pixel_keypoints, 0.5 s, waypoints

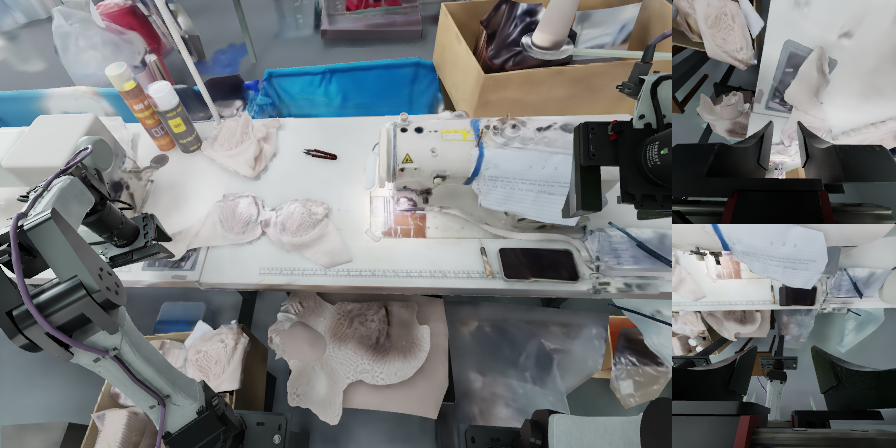R 346 -20 443, 9 11 99, 100 3 -9, 87. L -376 53 763, 5 48 88, -33 -82 46, 38. Camera 700, -9 -54 -84

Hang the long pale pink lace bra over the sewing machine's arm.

L313516557340534549342567551
